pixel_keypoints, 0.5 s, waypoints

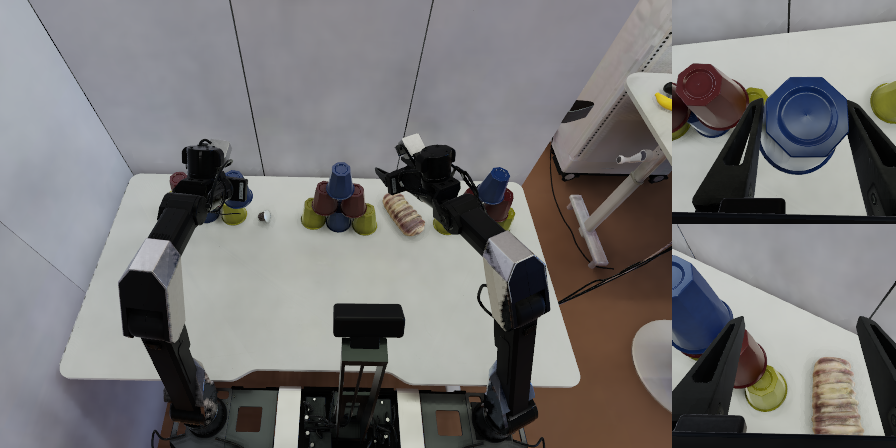R 131 -137 953, -43 -46 77, 89 -38 27, 71. L -239 -101 949, 11 -30 95, 99 14 -7, 52. Camera 962, 2 -55 -83

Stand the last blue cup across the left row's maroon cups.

R586443500538424499573402501 L348428508381414509357412506
